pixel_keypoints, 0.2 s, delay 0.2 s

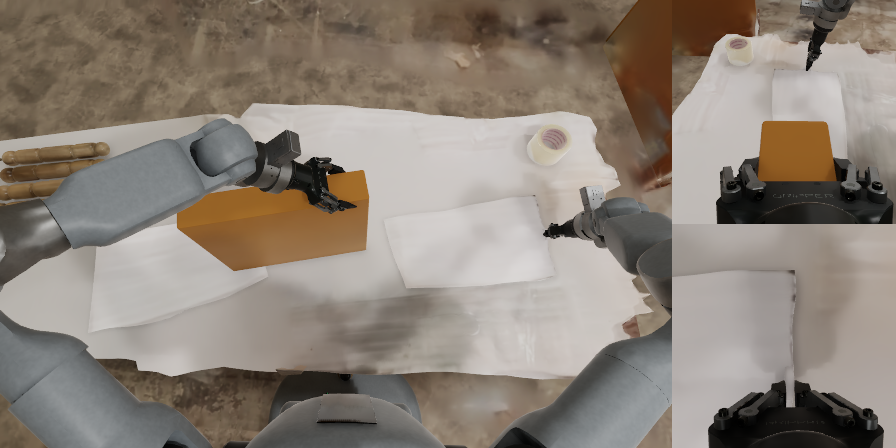R 604 28 1146, 0 13 99, 100 -9 2, 9. L 31 -69 837, 71 13 69, 16 93 -34, 68. Camera 1124, -2 -34 -94

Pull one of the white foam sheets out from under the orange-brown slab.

R735507501707515501714514501 L473435511517467518513438502
